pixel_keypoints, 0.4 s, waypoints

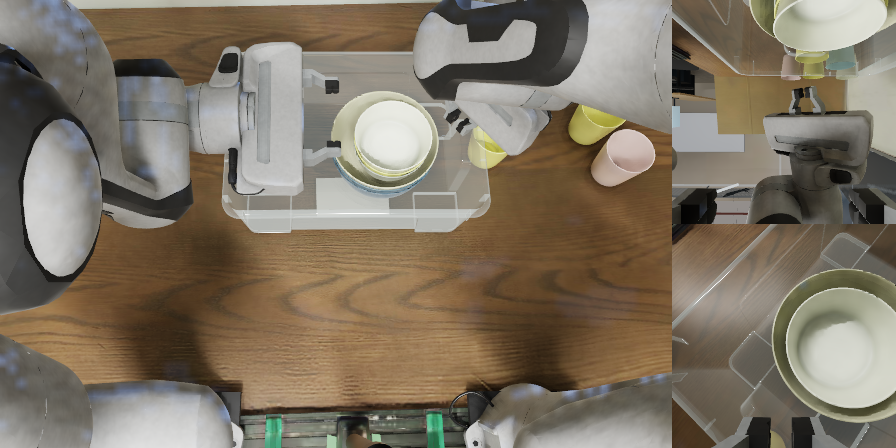R 175 -148 803, -16 47 87, -63 -73 27, 11. L -6 -135 709, 100 -2 2, -2 -95 32, 76. Camera 891, 1 -32 -95

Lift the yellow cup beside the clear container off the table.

R744306520684380522679346521 L486349508576294510582399508
